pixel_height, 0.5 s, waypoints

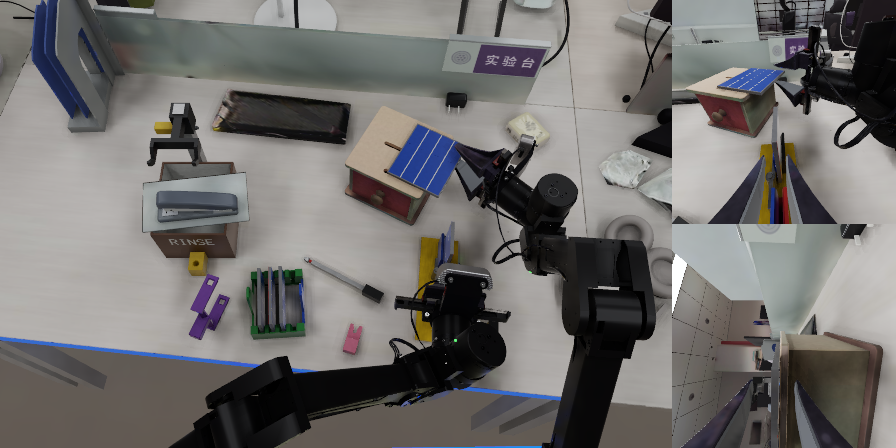R 213 841 552, -70 1 71, 0 100 -2, 40. L 180 844 336, 13 23 96, 99 3 -14, 20. Camera 953, -1 90 44, 100 1 0

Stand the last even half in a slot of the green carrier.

R459155113501501499501 L452269111501498498501
